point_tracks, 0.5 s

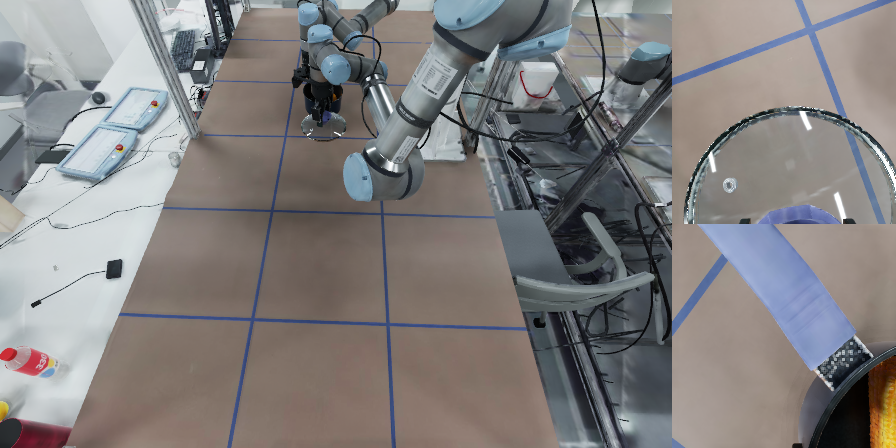R -103 -612 1535, 0 57 82, 57 68 -47, 4. L -47 -389 1286, 1 57 82, 38 -76 53, 63. Camera 1000, 0 -57 -82
0: (311.2, 60.3, 1.436)
1: (311.5, 84.8, 1.541)
2: (314.4, 87.4, 1.530)
10: (322.2, 90.7, 1.188)
11: (327.8, 112.8, 1.308)
12: (318.9, 126.1, 1.265)

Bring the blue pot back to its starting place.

0: (321.6, 65.0, 1.406)
1: (321.0, 90.2, 1.508)
2: (324.3, 92.1, 1.500)
10: (322.1, 90.7, 1.188)
11: (325.6, 116.0, 1.298)
12: (321.1, 122.8, 1.275)
